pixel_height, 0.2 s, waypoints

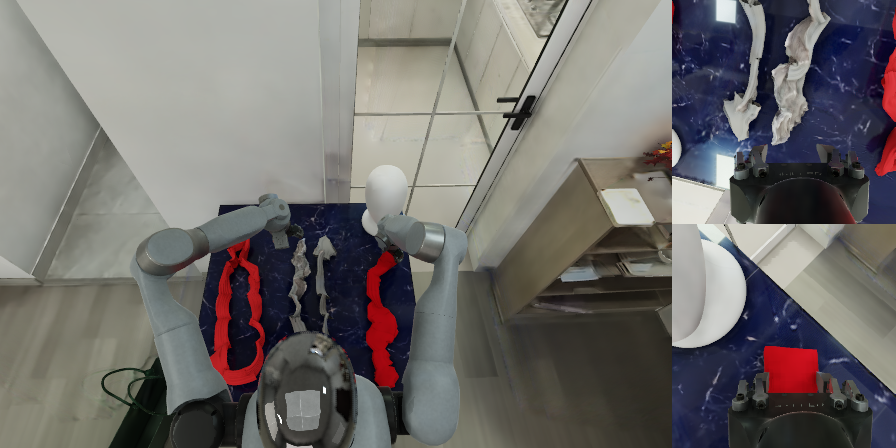R 218 1309 697, 13 98 17, 71 2 -70, 56. L -162 1180 698, 9 96 27, -97 14 -20, 65. Camera 1344, 0 84 55, 100 0 0

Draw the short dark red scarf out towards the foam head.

R386256035501482498459 L291240164500500500501
